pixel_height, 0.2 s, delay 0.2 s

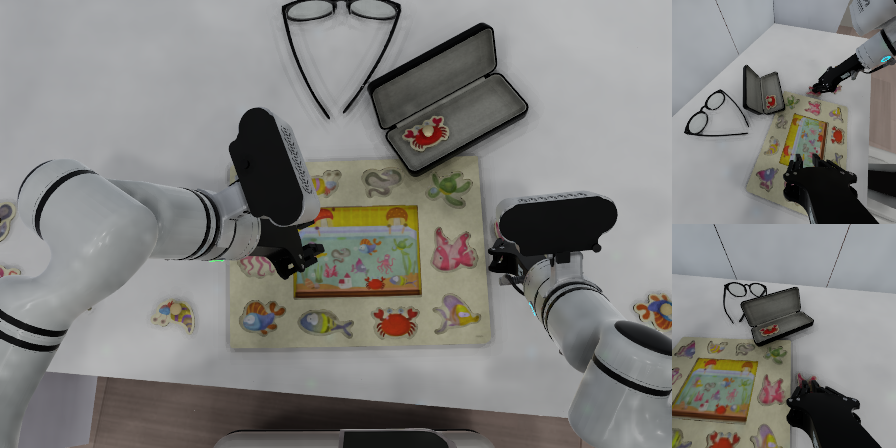R 176 830 172, -4 86 50, 100 1 8, 12. L -61 769 165, 40 91 14, 33 0 -94, 26. Camera 852, -4 97 23, 100 4 0

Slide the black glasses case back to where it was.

R517241019500501500513 L306236083500500500498
